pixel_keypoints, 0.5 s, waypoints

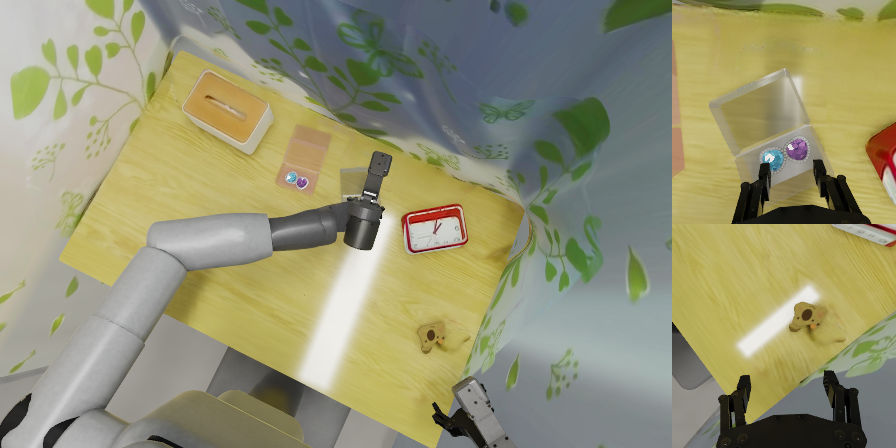R 227 332 843, -23 -24 94, 86 -51 7, 72. L 71 -48 1056, 11 -20 97, 95 29 -5, 44. Camera 1096, 0 -16 -99

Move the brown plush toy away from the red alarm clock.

R640782573590738564630707563 L509477446528470452499457452
